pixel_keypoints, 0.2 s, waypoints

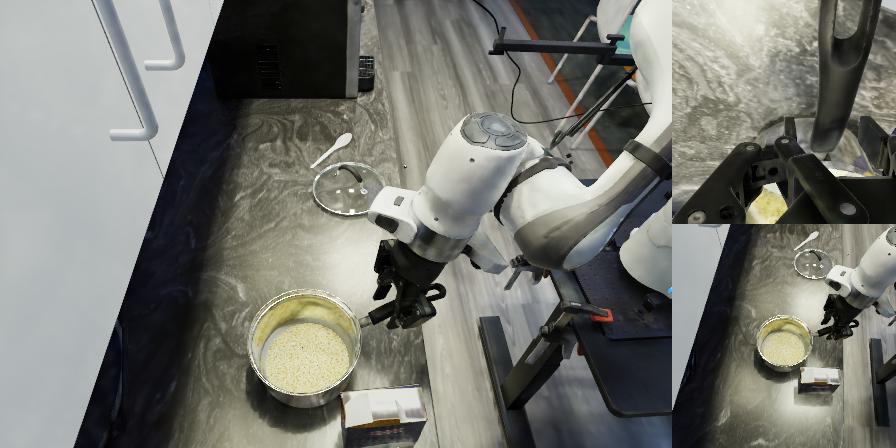R 81 135 712, -25 68 69, 33 73 -60, 51. Camera 739, 0 -65 -76

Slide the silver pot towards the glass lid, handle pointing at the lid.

R570564505535610501551660509
